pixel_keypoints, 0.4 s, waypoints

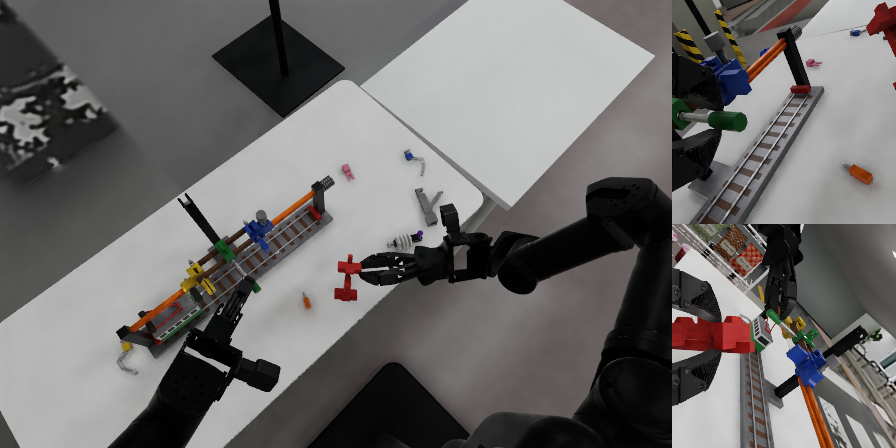R 63 103 923, -99 12 9, 2 -47 88, 27. L -193 130 894, 16 -49 86, -51 70 49, 17. Camera 1053, 0 -39 -92

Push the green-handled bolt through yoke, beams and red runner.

R561571516508556520509552497 L390647500410593496413586505
